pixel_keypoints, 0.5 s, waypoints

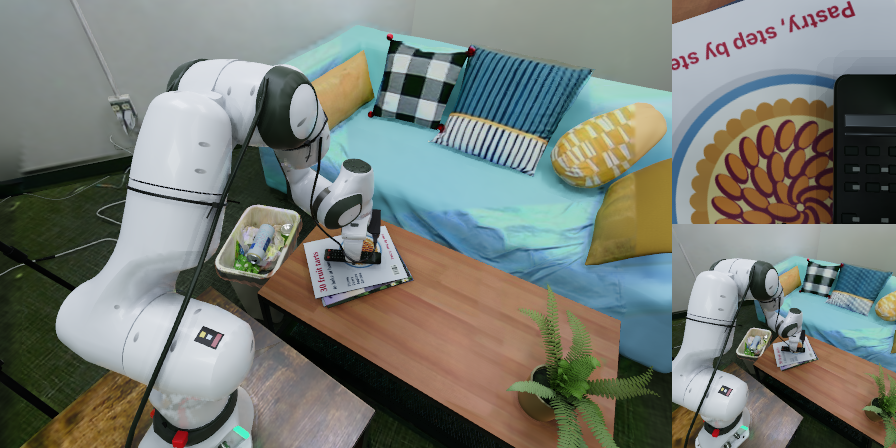R 55 88 1081, 1 68 73, -10 73 -68, 65. Camera 887, -1 -69 -73

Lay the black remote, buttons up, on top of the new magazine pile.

R506461390507491405504529392
